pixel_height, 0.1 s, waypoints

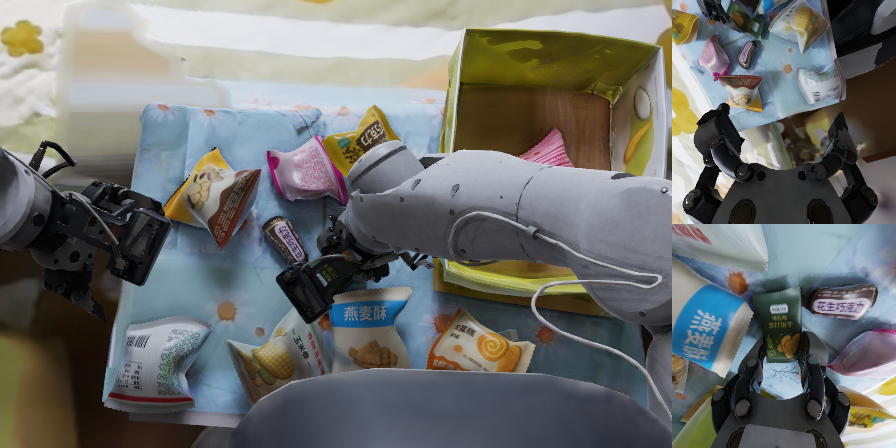R 15 1038 124, -21 96 -16, -59 0 81, 46. L -226 862 100, 46 87 -19, -38 0 -93, 120. Camera 1054, 0 99 16, 100 0 0

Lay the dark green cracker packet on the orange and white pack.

R347252046500500500495 L131261193500500500501
